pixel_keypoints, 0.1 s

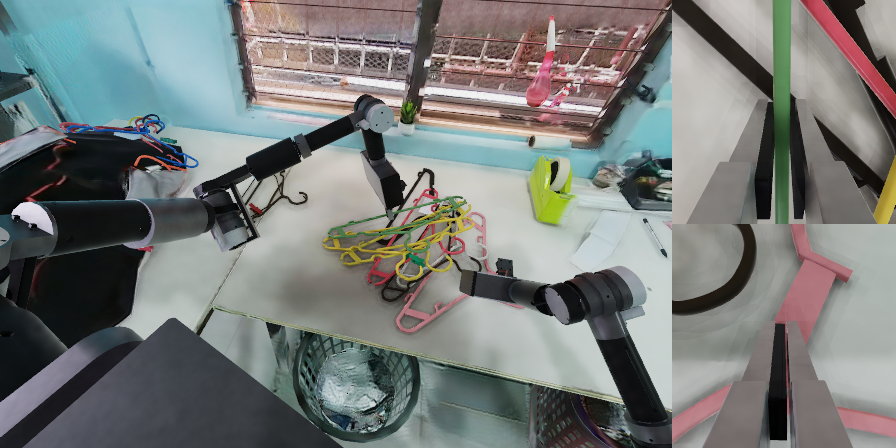R 330 130 695, 14 10 99, 98 16 -15, 0. L 141 -26 844, 27 73 63, 23 58 -78, 5. Base. Head 33 44. Camera 596, 1 -72 -69

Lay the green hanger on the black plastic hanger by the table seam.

L545426490555485495552479487 B500500500 E499499
